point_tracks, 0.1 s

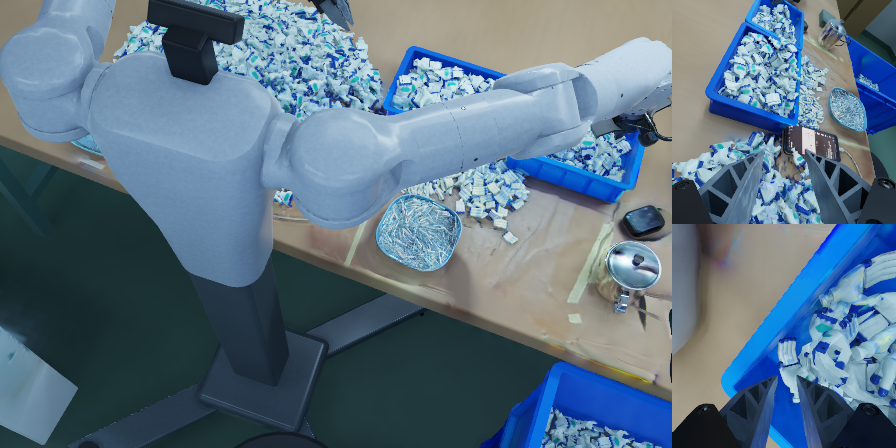R 553 -173 1390, 25 27 93, -91 40 12, 15. L 17 -372 1358, 56 74 38, -22 57 -79, 33. Camera 1225, 0 -45 -89
0: (633.4, 107.1, 1.278)
1: (633.5, 129.7, 1.387)
2: (616.3, 137.2, 1.392)
10: (308.6, -30.9, 1.312)
11: (342.2, 30.2, 1.336)
12: (348.1, 20.0, 1.379)

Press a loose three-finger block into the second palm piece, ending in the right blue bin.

0: (633.9, 106.6, 1.276)
1: (635.3, 128.6, 1.385)
2: (615.4, 137.3, 1.390)
10: (308.6, -30.8, 1.312)
11: (342.3, 30.3, 1.336)
12: (348.2, 20.1, 1.379)
